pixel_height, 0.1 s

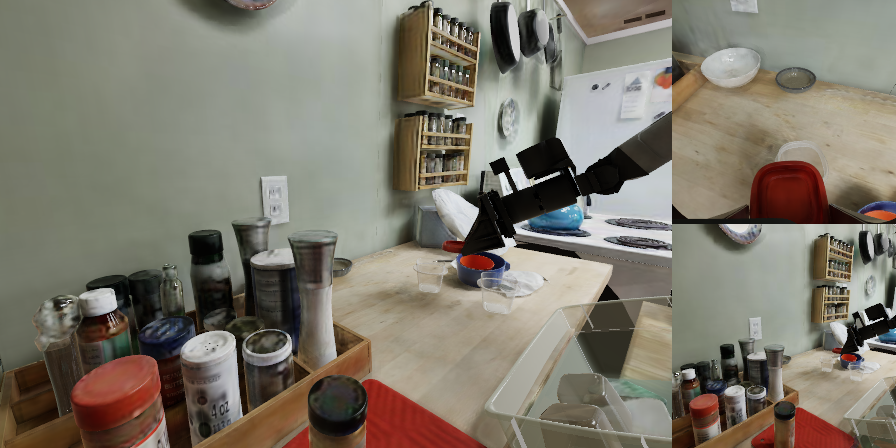R 271 175 595, -81 44 40, 44 1 90, 67. Camera 289, 0 20 98, 100 1 0

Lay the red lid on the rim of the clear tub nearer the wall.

R454248107501494500494
